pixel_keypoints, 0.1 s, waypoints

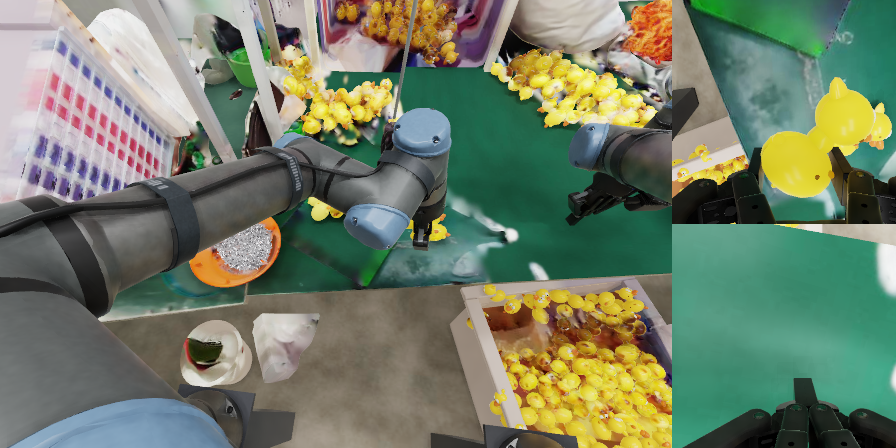R 564 -11 786, -13 61 78, -98 4 -20, 0. L 187 20 703, 23 47 85, 21 -88 43, 48. Camera 760, -6 -50 -86

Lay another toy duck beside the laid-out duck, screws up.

R775440500738493499731493499 L634461620632494586626507620
